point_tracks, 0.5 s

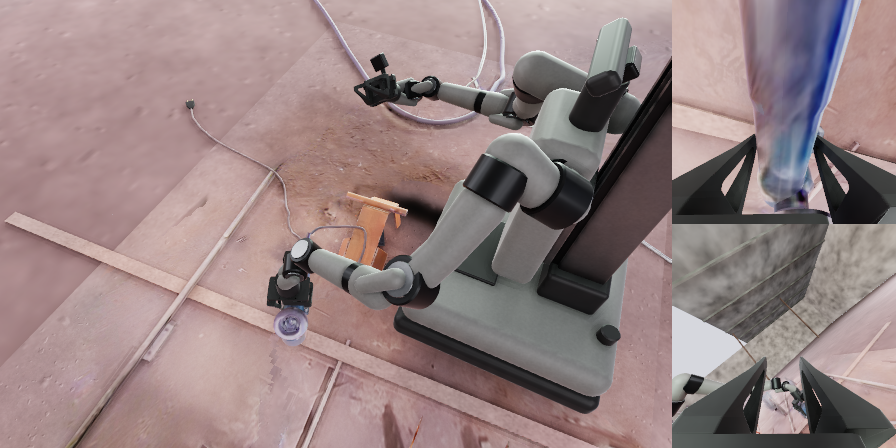R 73 -384 1278, -74 6 -67, -66 13 74, 39. L -113 212 1202, 4 60 80, 100 0 -6, 66. Camera 1145, 0 -62 -79
0: (390.4, 92.6, 1.359)
1: (369.8, 83.0, 1.256)
2: (354.9, 90.5, 1.300)
10: (287.1, 281.9, 1.106)
11: (309.2, 304.9, 1.200)
12: (276.8, 304.4, 1.205)

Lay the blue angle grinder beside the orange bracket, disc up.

0: (390.4, 92.5, 1.358)
1: (369.9, 83.0, 1.255)
2: (354.8, 90.6, 1.300)
10: (306.6, 232.3, 1.198)
11: (317.8, 258.5, 1.290)
12: (302.0, 259.6, 1.289)
